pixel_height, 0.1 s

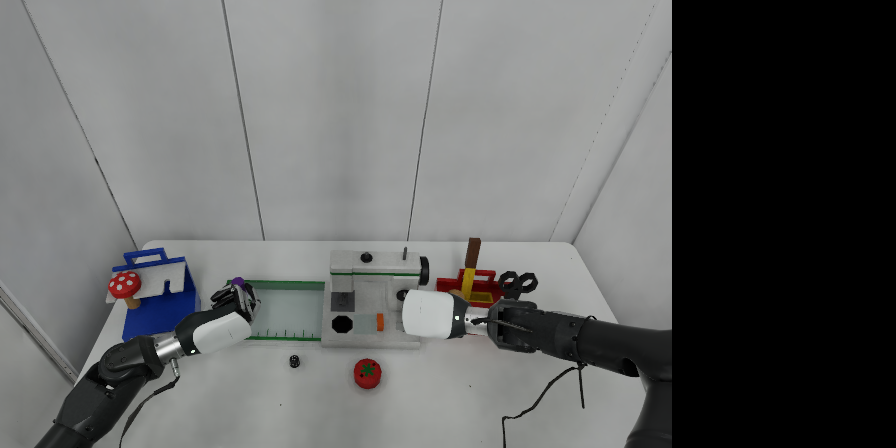R 167 756 505, 2 97 25, -100 1 4, 30, tips -60 126 174, -54 180 166, -41 122 106, -59 127 97, -85 124 93. L -199 648 525, 2 2 100, 100 1 -2, 23, tips -6 131 184, -6 174 180, 5 124 115, 24 130 113, 45 130 116. Camera 828, -1 67 74, 100 1 0

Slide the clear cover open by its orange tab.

R418326073500500500506t500501500i500499500r500500500l500500500 L219287186501493500477t500499500i500499500
